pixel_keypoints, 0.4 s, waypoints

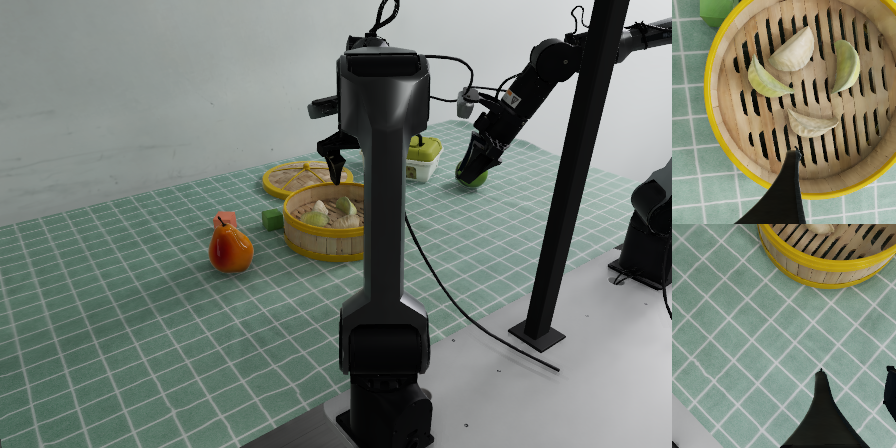R 228 -92 908, -47 73 49, 20 -46 87, 37. L 30 -95 943, -7 72 69, 87 -30 40, 67. Camera 511, 0 -88 -47

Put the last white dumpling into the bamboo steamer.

R673336500630432498629412503 L523334497537410498495429496
